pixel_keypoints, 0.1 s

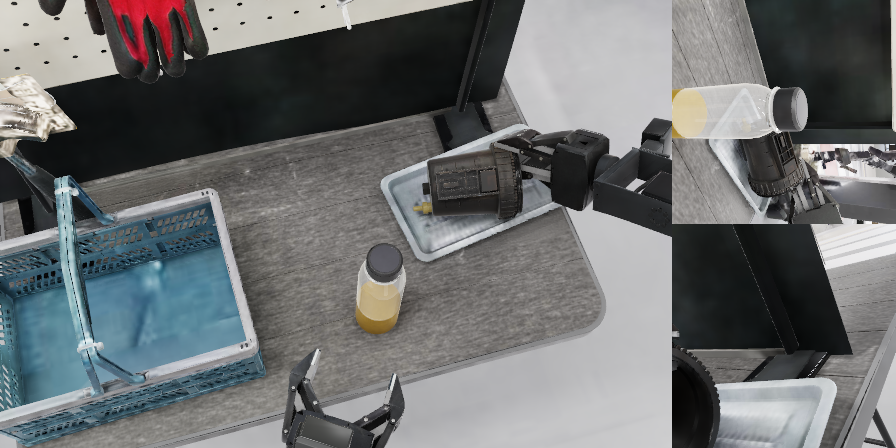R 221 -95 960, -73 -31 61, 12 82 56, 15. L 20 158 809, 29 -69 66, 95 28 -12, 80. Camera 921, 0 -43 -90

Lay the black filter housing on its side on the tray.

R760429503673363497673418507 L485863500565740500473696501
